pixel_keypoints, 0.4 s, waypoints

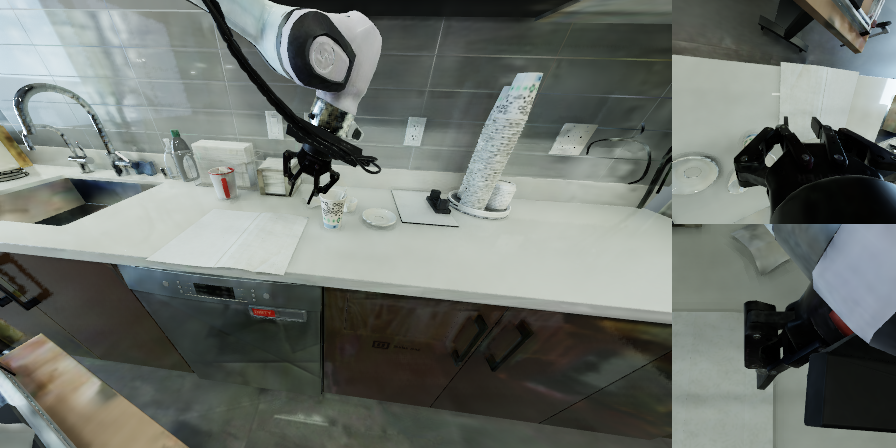R -89 -72 509, -41 77 48, -91 -38 -15, 45. Camera 374, 3 -85 -53

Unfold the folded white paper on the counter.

R477385478476464477448448481
